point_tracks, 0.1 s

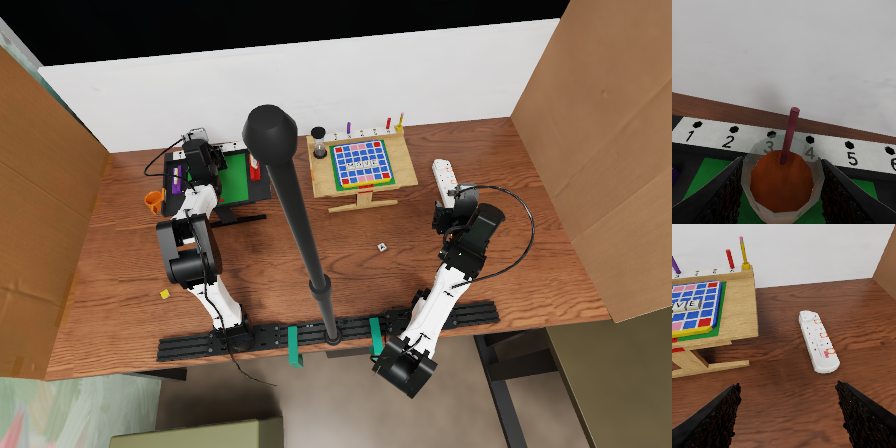R 303 -53 888, 3 -60 80, 100 0 -4, 62. L -399 -228 1037, -27 -59 76, 95 -28 12, 43. Camera 1011, -2 -48 -88
0: (462.3, 232.2, 0.792)
1: (434.5, 204.2, 0.889)
2: (465.7, 204.1, 0.886)
10: (206.7, 168.6, 0.946)
11: (217.6, 148.1, 1.041)
12: (197.4, 153.2, 1.033)

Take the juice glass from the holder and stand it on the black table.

0: (462.3, 232.2, 0.792)
1: (434.5, 204.1, 0.889)
2: (465.9, 204.0, 0.886)
10: (208.3, 170.5, 0.958)
11: (217.1, 151.5, 1.054)
12: (201.5, 155.5, 1.048)
